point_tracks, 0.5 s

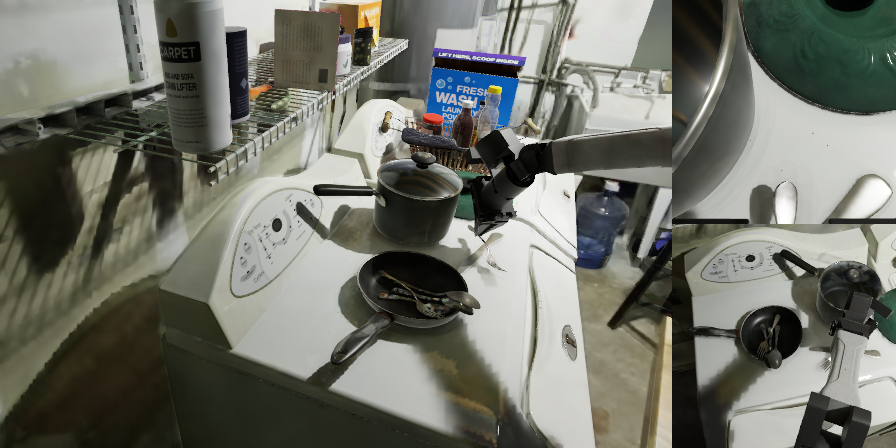R 313 18 986, -15 36 92, 98 -5 18, 7. Camera 537, 6 -86 -51
0: (506.6, 210.9, 0.876)
1: (473.6, 232.4, 0.984)
2: (485.1, 231.7, 0.989)

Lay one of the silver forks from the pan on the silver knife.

0: (507.8, 215.7, 0.882)
1: (475.7, 238.0, 0.988)
2: (484.0, 237.3, 0.993)
